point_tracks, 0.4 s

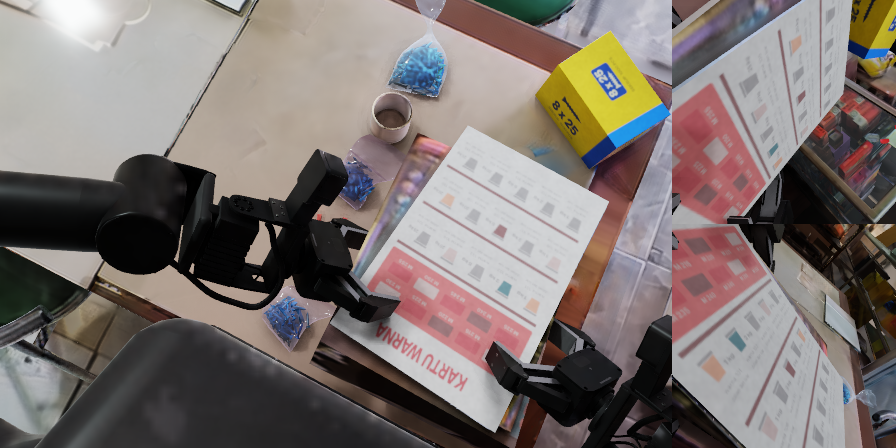R 209 126 767, -59 -53 61, 77 -13 62, 107. L 66 62 784, 87 21 45, 23 63 -74, 107. Camera 934, 0 -23 -97
0: (596.1, 400.4, 0.693)
1: (478.2, 343.1, 0.728)
2: (542.6, 318.0, 0.806)
10: (302.0, 256.2, 0.730)
11: (406.2, 313.3, 0.737)
12: (376.1, 240.9, 0.830)

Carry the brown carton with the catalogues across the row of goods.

0: (595.9, 399.4, 0.722)
1: (481.6, 347.7, 0.747)
2: (538.9, 316.9, 0.830)
10: (349.4, 281.5, 0.741)
11: (452.7, 340.2, 0.738)
12: (422.9, 266.2, 0.835)
